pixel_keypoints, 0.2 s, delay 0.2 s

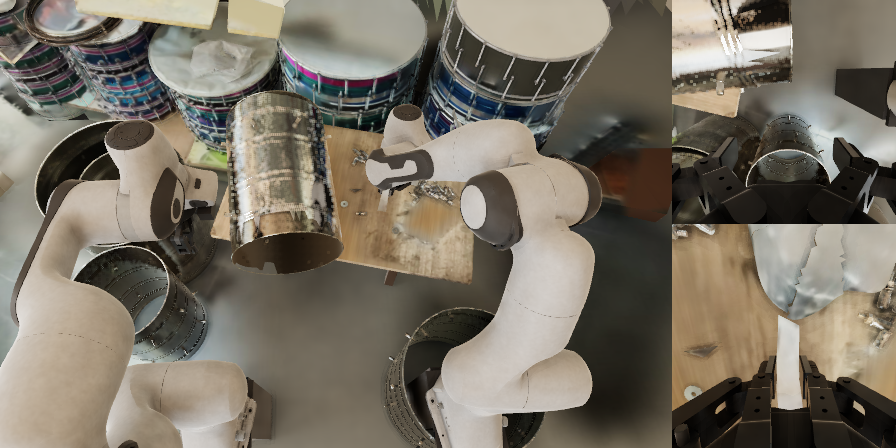R 154 -105 1270, -5 49 87, 96 25 -9, 20. L -306 13 901, -1 45 89, 5 89 -45, 85. Camera 1123, 1 -47 -88

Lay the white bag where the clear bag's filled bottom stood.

R553425508540455510558462507
